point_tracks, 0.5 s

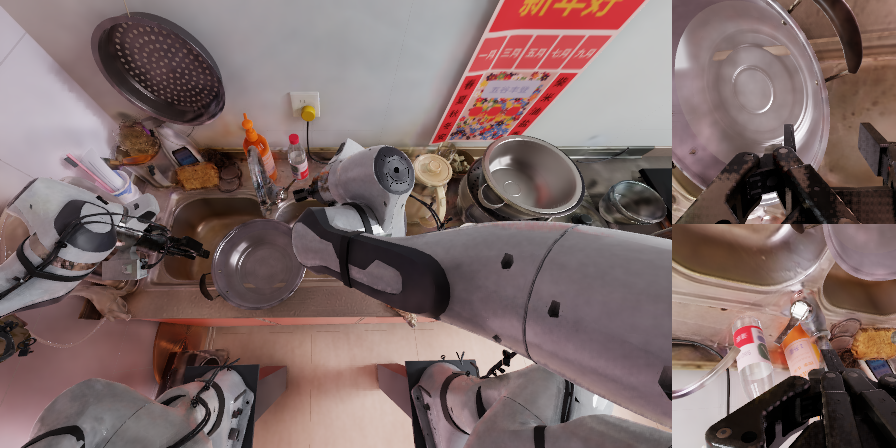R -71 -79 654, -45 -2 89, -85 31 -42, 0. L -378 85 705, 42 40 81, -91 12 40, 51. Camera 825, 2 -42 -91
0: (327.8, 187.7, 0.547)
1: (311.6, 191.9, 0.658)
2: (304.6, 193.9, 0.650)
10: (155.6, 239.5, 0.607)
11: (190.1, 255.8, 0.719)
12: (207.8, 254.0, 0.691)

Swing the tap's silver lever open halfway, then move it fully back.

0: (320.7, 188.5, 0.555)
1: (306.7, 191.5, 0.667)
2: (299.5, 193.7, 0.659)
10: (159.6, 241.0, 0.615)
11: (193.2, 256.8, 0.728)
12: (210.7, 255.1, 0.699)
